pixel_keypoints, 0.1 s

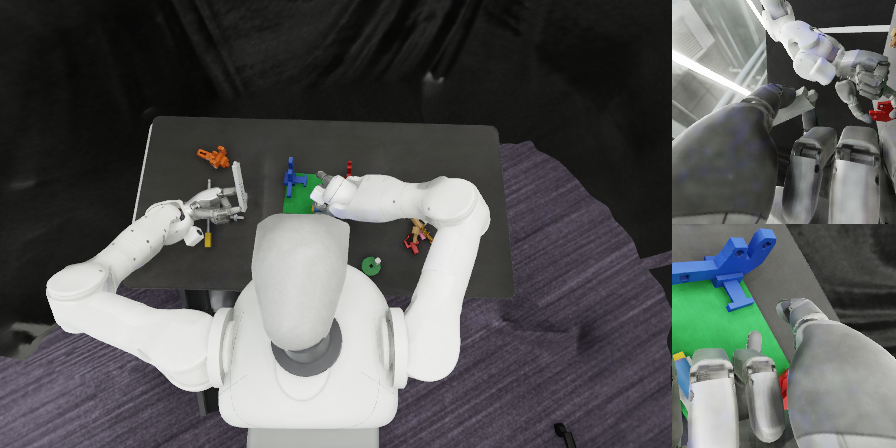R -52 -133 1255, -65 -53 55, -16 -60 -78, 34, tips -40 -78 198, -37 -119 196, -17 -77 100, 3 -78 93, 23 -84 83. L -257 -50 1103, 94 23 -26, 35 -60 72, 18, tips -42 81 195, -41 107 195, -20 75 101, 1 77 96, 18 80 85. Camera 1240, 1 -30 -95

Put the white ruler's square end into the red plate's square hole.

R509465496484447498479426491t500500500i500500500 L369459500409469494405476505t500500500r500500500l500500500
